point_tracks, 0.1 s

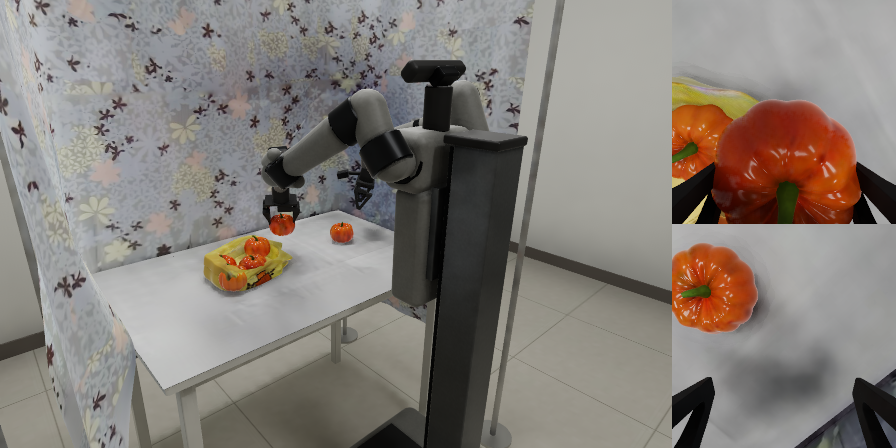R 89 -79 1648, -24 90 35, 9 -34 94, 89. L -181 -5 1471, -4 83 56, 99 -3 11, 72. Camera 616, 0 -94 -34
0: (368.2, 172.6, 1.606)
1: (359.0, 207.3, 1.597)
2: (360.2, 198.7, 1.700)
10: (280.6, 191.3, 1.404)
11: (295.8, 222.1, 1.476)
12: (267.9, 222.9, 1.466)

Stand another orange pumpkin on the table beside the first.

0: (368.1, 172.6, 1.606)
1: (359.0, 207.3, 1.597)
2: (360.2, 198.7, 1.700)
10: (297.7, 189.4, 1.443)
11: (311.1, 219.5, 1.513)
12: (287.1, 220.3, 1.507)
